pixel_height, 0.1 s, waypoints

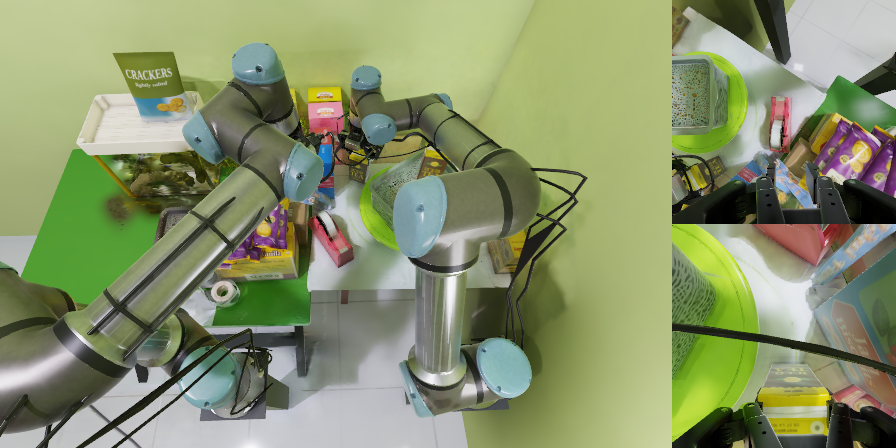R 72 903 727, 0 100 -1, -91 0 41, 56. L -87 670 494, 12 99 4, -81 12 -57, 34. Camera 1013, 0 88 48, 100 1 0

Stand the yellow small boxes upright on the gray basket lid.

R360152146501500500482 L300175344500500500501
